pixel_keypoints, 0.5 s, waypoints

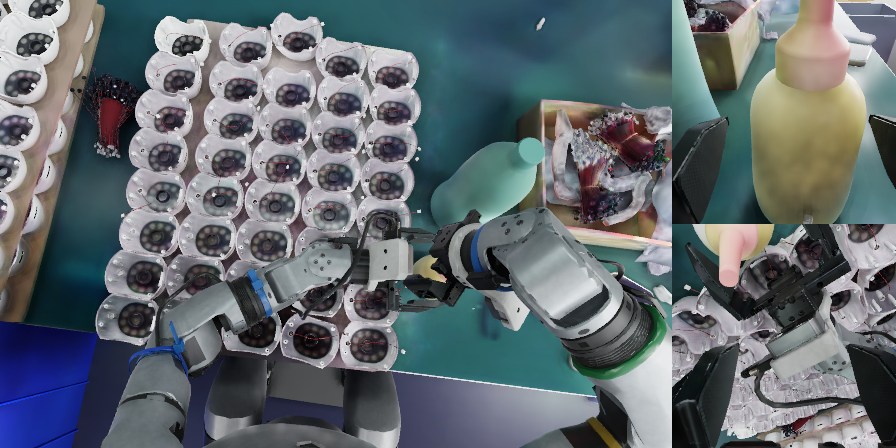R 104 43 551, -35 14 93, -59 74 -33, 63. L 143 66 658, 98 7 16, -4 97 -22, 81. Camera 714, 6 -21 -98

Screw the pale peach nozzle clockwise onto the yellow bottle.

R665537522636521519605602537 L518563501602627500602516501
